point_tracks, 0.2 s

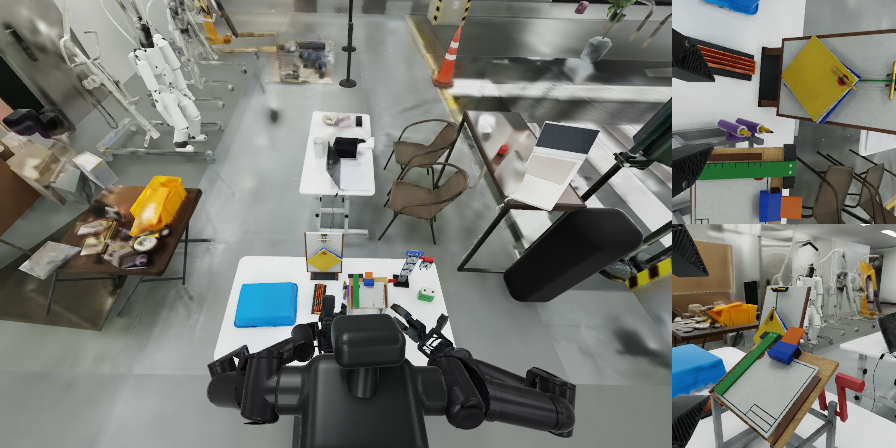R 233 371 1146, -65 -41 64, 18 74 65, 98. L -5 360 1172, 9 -15 98, 99 -4 -10, 59. Camera 1420, 2 -62 -79
0: (413.6, 328.6, 1.069)
1: (389.5, 302.7, 1.107)
2: (390.9, 317.2, 1.184)
10: (332.0, 319.5, 1.054)
11: (343.9, 305.8, 1.168)
12: (326.1, 305.9, 1.176)

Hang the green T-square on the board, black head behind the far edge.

0: (413.6, 328.6, 1.069)
1: (389.5, 302.8, 1.107)
2: (390.9, 317.2, 1.184)
10: (330.3, 320.8, 1.050)
11: (342.5, 306.8, 1.164)
12: (324.4, 307.0, 1.172)
